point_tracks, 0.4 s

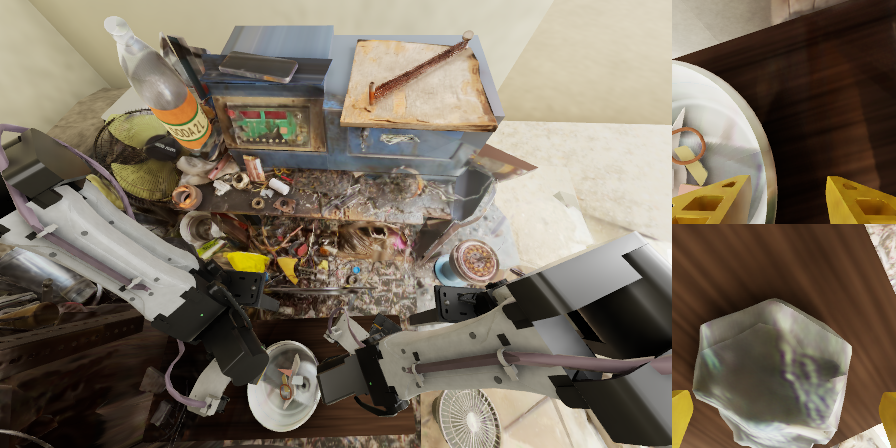R 81 290 532, 7 38 92, 55 -78 28, 93. L -198 318 488, -5 85 52, -96 -18 21, 37. Camera 586, -4 -43 -90
0: (375.6, 356.8, 0.421)
1: (358.2, 372.2, 0.516)
2: (382.9, 326.6, 0.548)
10: (232.7, 339.9, 0.426)
11: (231.6, 368.9, 0.494)
12: (255.0, 377.4, 0.482)

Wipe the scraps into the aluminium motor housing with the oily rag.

0: (373.8, 362.4, 0.372)
1: (349.9, 380.3, 0.462)
2: (378.1, 329.0, 0.501)
10: (224.0, 344.3, 0.384)
11: (225.3, 377.8, 0.449)
12: (250.5, 387.6, 0.435)
